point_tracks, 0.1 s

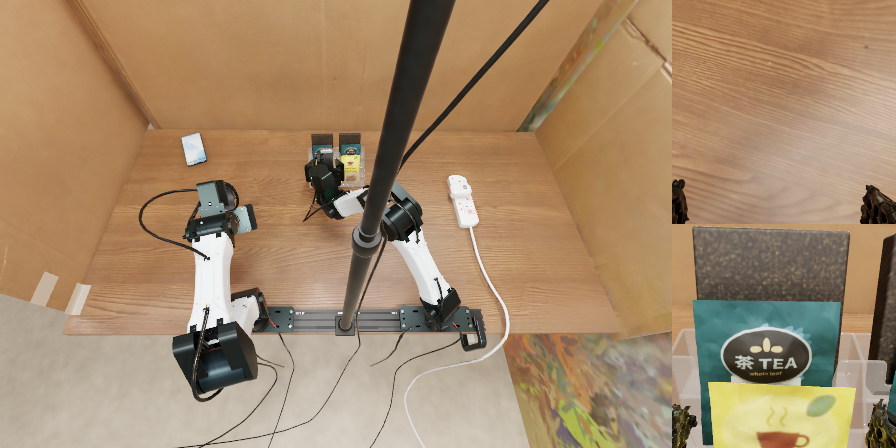R -40 -215 1044, -2 -73 68, 100 -3 -1, 74. L -285 -11 832, -16 -9 98, 96 -23 14, 76. Camera 899, 1 -48 -88
0: (324.2, 184.7, 0.963)
1: (311.0, 162.9, 1.044)
2: (338.0, 162.1, 1.044)
10: (224.8, 224.0, 0.714)
11: (250.9, 216.3, 0.838)
12: (216.0, 224.1, 0.825)

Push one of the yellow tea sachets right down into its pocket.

0: (323.8, 184.3, 0.933)
1: (309.9, 161.0, 1.012)
2: (337.5, 160.5, 1.014)
10: (224.8, 224.0, 0.714)
11: (250.9, 216.3, 0.839)
12: (215.9, 224.1, 0.825)
